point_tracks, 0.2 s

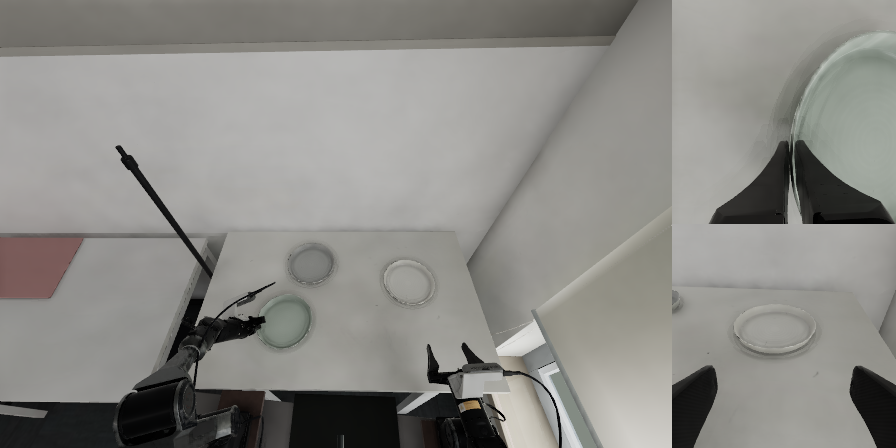R 299 339 719, -4 -57 82, 100 -5 1, 88. L -260 333 875, 30 27 92, 90 -41 -17, 3. Camera 921, -2 -65 -76
0: (466.6, 399.5, 0.621)
1: (427.2, 351.1, 0.719)
2: (467.1, 349.0, 0.720)
10: (232.7, 329.1, 0.766)
11: (259.5, 324.7, 0.873)
12: (253.7, 327.1, 0.877)

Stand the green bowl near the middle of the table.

10: (236.3, 323.7, 0.753)
11: (263.4, 321.2, 0.859)
12: (258.2, 323.1, 0.863)
